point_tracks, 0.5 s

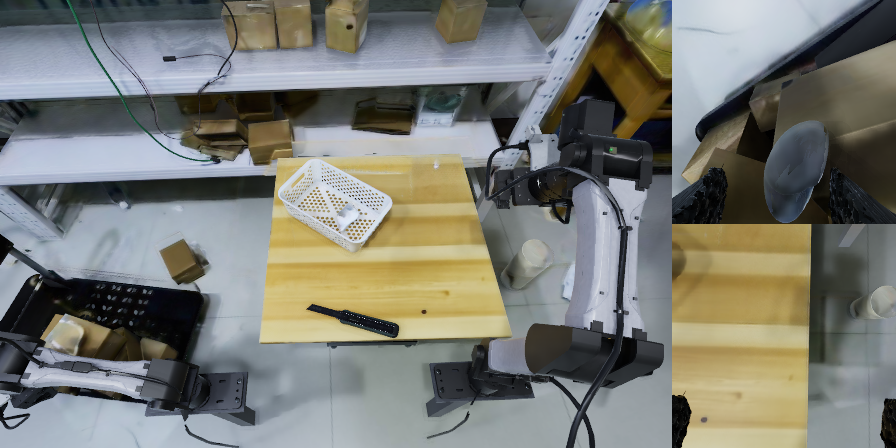R 355 -56 707, 2 10 100, 100 -3 -1, 94. L -769 435 975, 11 52 85, -73 -54 42, 52. Camera 876, -2 -55 -83
0: (555.9, 181.8, 0.587)
1: (490.1, 195.7, 0.708)
2: (549.5, 194.0, 0.706)
10: (8.3, 380.5, 0.873)
11: (42.2, 377.7, 0.991)
12: (53.1, 397.3, 0.960)

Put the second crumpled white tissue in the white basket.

0: (556.0, 181.8, 0.587)
1: (490.1, 195.7, 0.708)
2: (549.6, 194.0, 0.706)
10: (11.5, 380.2, 0.884)
11: (44.4, 375.2, 1.003)
12: (55.5, 394.9, 0.975)
